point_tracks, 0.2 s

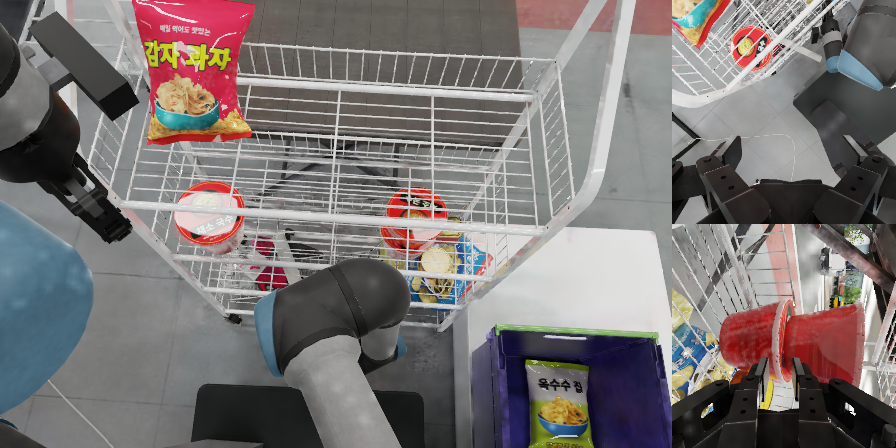R 91 103 1164, 55 -60 57, 19 -58 -79, 22. L -239 -24 485, -3 37 93, 71 66 -25, 85. Camera 756, 0 -36 -93
0: (347.2, 303.2, 1.095)
1: (372.4, 272.2, 1.180)
2: (376.9, 263.2, 1.147)
10: (24.6, 133.9, 0.374)
11: (124.6, 235.8, 0.472)
12: (62.3, 166.1, 0.498)

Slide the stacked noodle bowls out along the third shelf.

0: (360.1, 296.2, 1.113)
1: (382.8, 266.4, 1.201)
2: (387.5, 256.9, 1.168)
